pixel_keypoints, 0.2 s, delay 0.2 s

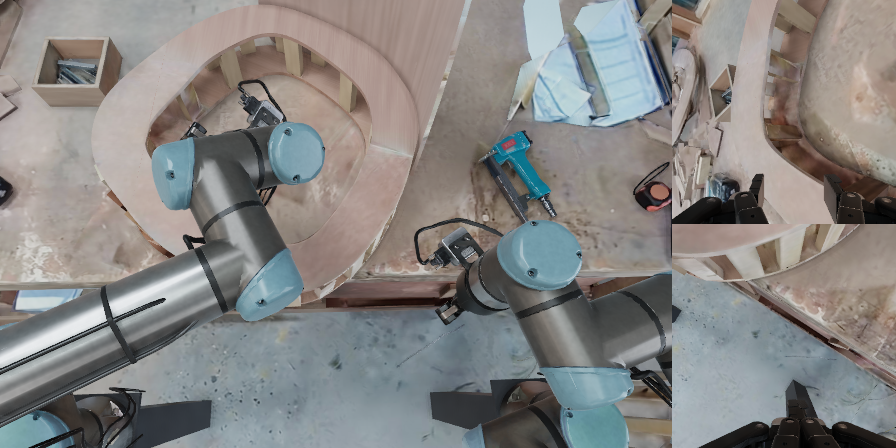R 209 137 750, -2 35 94, 83 -51 21, 0. L -230 -120 780, -60 -11 80, 65 51 56, 53. Camera 999, 2 -35 -94

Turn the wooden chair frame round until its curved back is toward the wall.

R663711454631719462641710461 L371350620356359596327313584
